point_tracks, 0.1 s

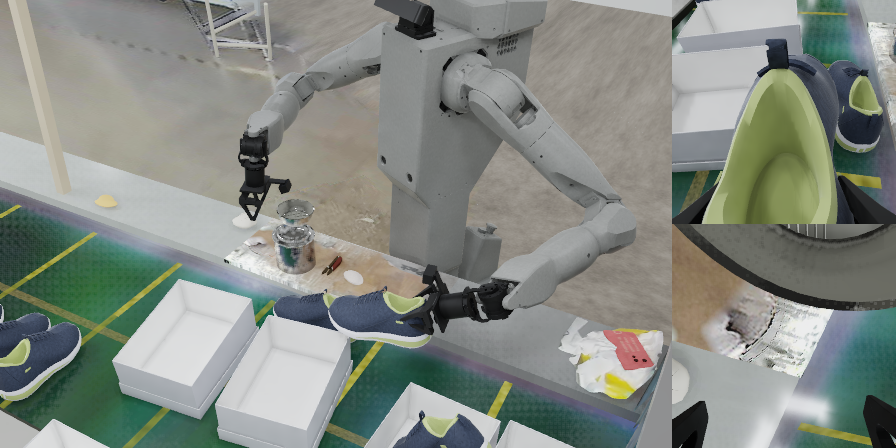R -236 -44 2155, -2 84 54, -16 53 -83, 89. L 168 203 1679, -84 18 51, 37 -50 79, 62. Camera 1351, 0 -83 -56
0: (254.7, 173.6, 2.091)
1: (260.9, 200.1, 2.200)
2: (251.5, 218.9, 2.109)
10: (457.2, 305.7, 1.618)
11: (413.9, 301.6, 1.711)
12: (403.6, 322.8, 1.646)

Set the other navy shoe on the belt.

0: (254.6, 173.5, 2.091)
1: (260.9, 200.1, 2.200)
2: (251.5, 218.8, 2.109)
10: (471.9, 305.4, 1.629)
11: (425.4, 304.5, 1.705)
12: (420.4, 315.2, 1.673)
